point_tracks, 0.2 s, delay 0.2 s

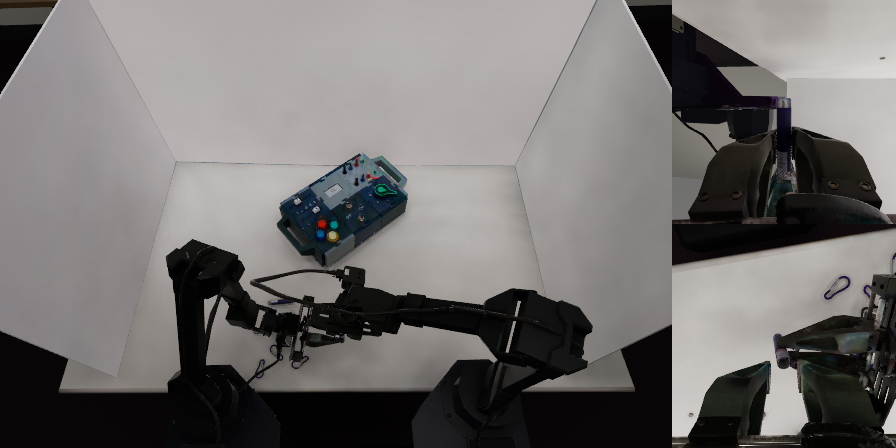R 15 244 935, -10 49 86, -98 -19 -1, 21. L 6 265 973, 96 25 13, 15 -84 52, 12. Camera 1078, -2 -51 -86
0: (349.7, 315.6, 0.832)
1: (351.6, 333.3, 0.935)
2: (334.0, 329.9, 0.935)
10: (288.9, 325.1, 0.958)
11: (339.3, 329.6, 0.981)
12: (337.3, 342.8, 0.965)

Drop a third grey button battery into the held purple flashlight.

0: (366.0, 301.7, 0.841)
1: (366.1, 320.6, 0.945)
2: (348.3, 317.6, 0.944)
10: (288.8, 325.1, 0.957)
11: (338.9, 332.1, 0.978)
12: (337.7, 340.4, 0.968)
